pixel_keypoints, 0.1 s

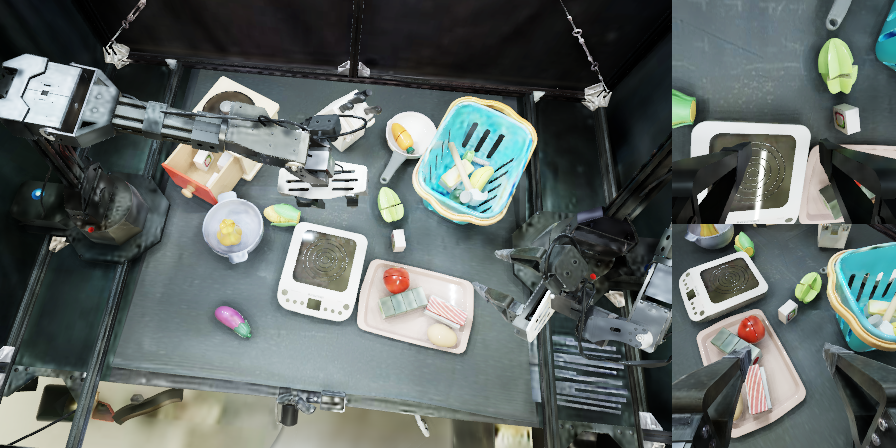R 254 77 709, -67 -34 66, 64 -71 30, 60. L 2 -37 799, 25 26 93, 96 0 -26, 50. Camera 877, 2 -36 -93

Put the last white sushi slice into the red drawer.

R727620500639599499667541501 L502456523534482524498485519
